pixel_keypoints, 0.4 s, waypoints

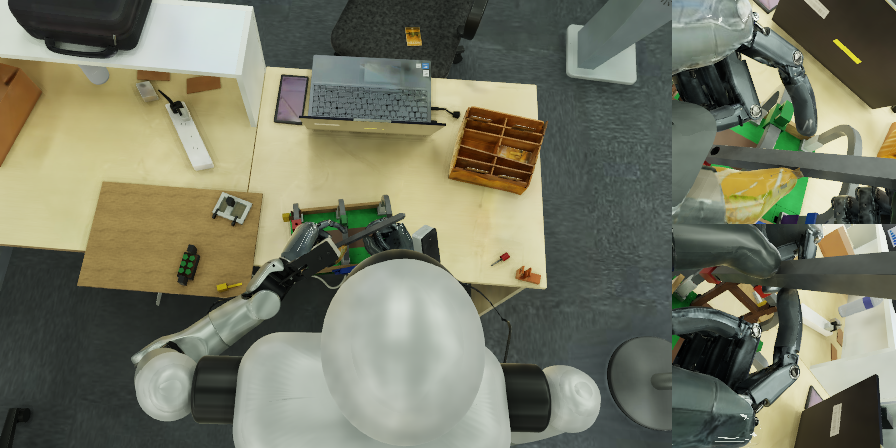R 65 19 1105, -93 -27 -23, 16 -90 40, 10, tips 29 115 122, 18 132 131, 2 107 74, -19 110 78, -39 109 74. L 19 34 1140, 91 9 41, 7 93 -36, 27, tips 55 -112 114, 58 -146 129, 28 -105 67, 7 -114 72, -12 -119 68. Camera 1323, 0 -33 -94

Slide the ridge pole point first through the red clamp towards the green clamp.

R581536500530520502532507498t500500500 L462518507514538506513511504t500500500i500500500
